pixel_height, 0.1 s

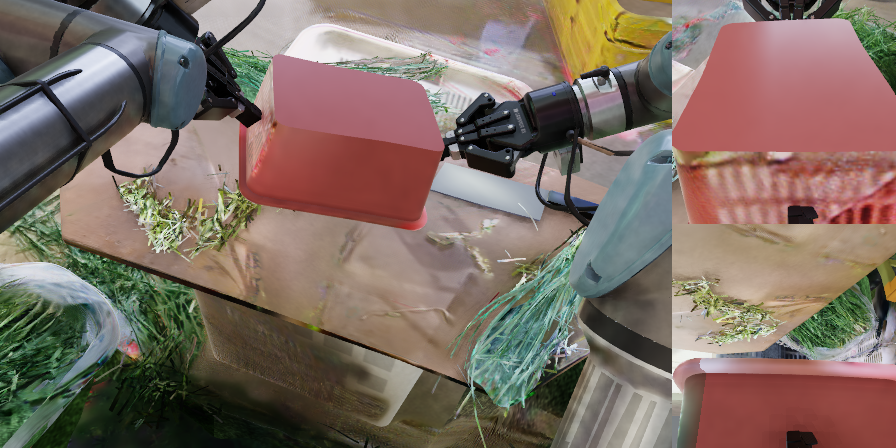R 187 633 692, -92 38 -9, 10 0 -100, 0. L -39 580 670, 67 74 6, 10 0 -100, 0. Camera 847, 8 75 66, 99 -10 0

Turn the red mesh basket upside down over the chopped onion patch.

R381148188501500491500 L195125222501500491501
